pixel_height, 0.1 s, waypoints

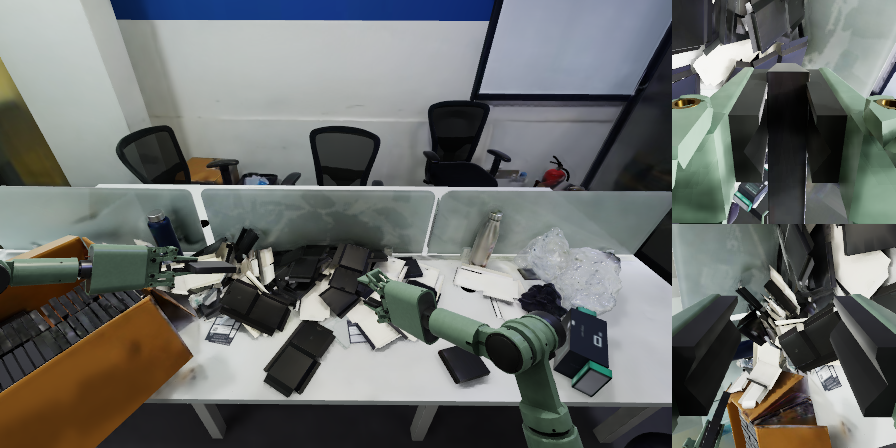R 74 520 464, -47 48 74, 25 88 -41, 42. L -363 502 531, 63 50 60, 9 -81 58, 14. Base. Camera 821, 0 58 82, 100 0 0

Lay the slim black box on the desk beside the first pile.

R352282322499501499501 L226268303510499486497 B500500500
